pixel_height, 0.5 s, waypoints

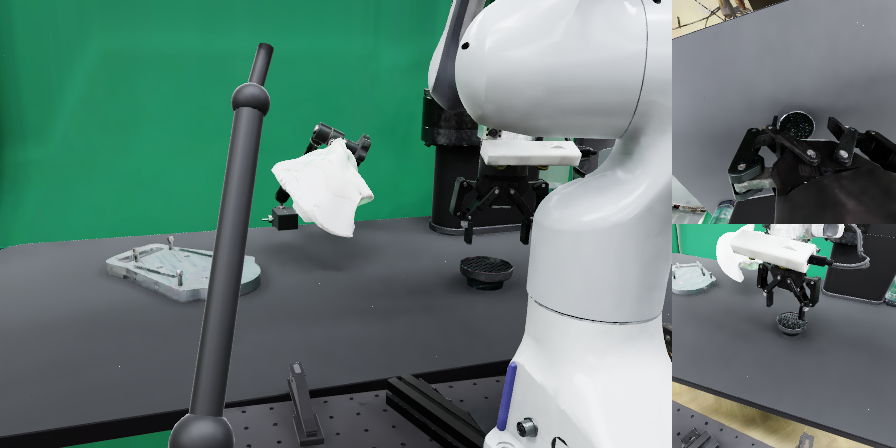R 263 291 934, 0 100 1, -100 0 -4, 83. Camera 380, 0 27 96, 100 -2 0

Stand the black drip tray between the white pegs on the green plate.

R494277031500500500500
